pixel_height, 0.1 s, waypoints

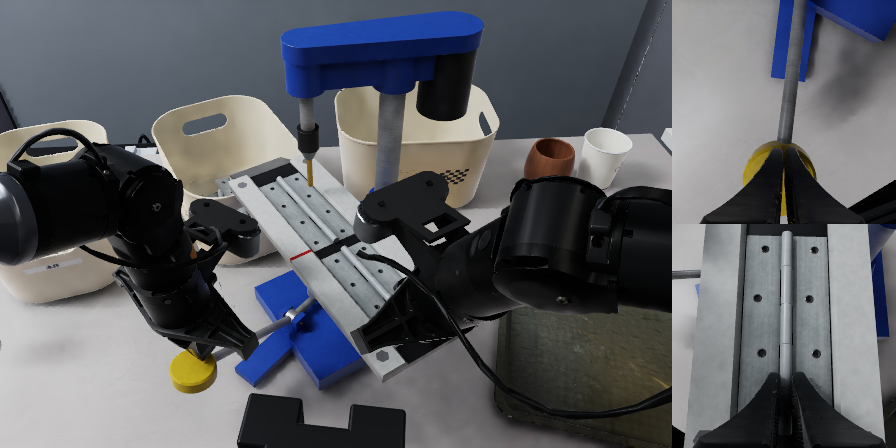R 64 406 323, -29 84 46, 85 0 53, 7. L -139 474 335, 7 99 10, 84 0 -55, 0. Camera 597, 0 68 74, 100 0 0

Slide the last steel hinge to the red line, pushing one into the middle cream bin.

R392295185499500498493 L202345122500500500500
